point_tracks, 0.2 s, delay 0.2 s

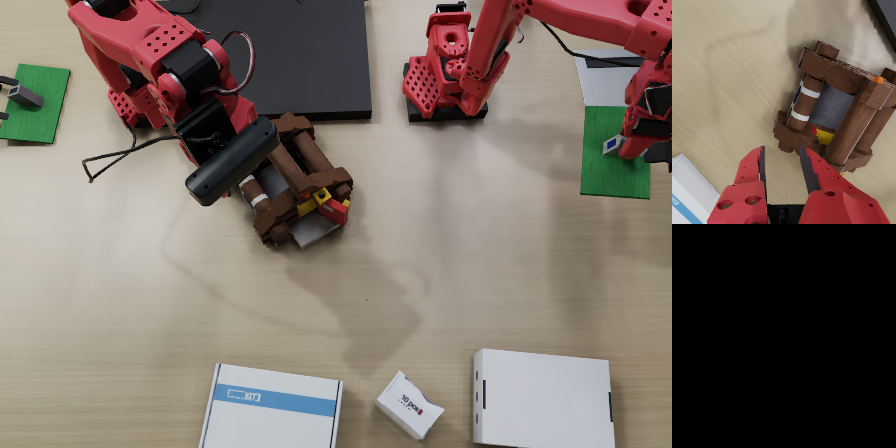R -104 -49 576, 6 42 90, 59 -75 31, 28. L 306 -81 591, 9 42 90, 23 -89 39, 15. Camera 641, -1 -36 -93
0: (202.2, 104.6, 0.467)
1: (218.8, 193.8, 0.568)
2: (249.3, 159.7, 0.583)
10: (678.7, 71.8, 0.483)
11: (627.1, 133.5, 0.598)
12: (626.0, 161.7, 0.584)

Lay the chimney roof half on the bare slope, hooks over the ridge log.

0: (195.3, 110.5, 0.466)
1: (212.1, 198.5, 0.567)
2: (244.4, 165.2, 0.582)
10: (676.8, 75.5, 0.476)
11: (625.8, 144.1, 0.588)
12: (624.2, 160.1, 0.580)
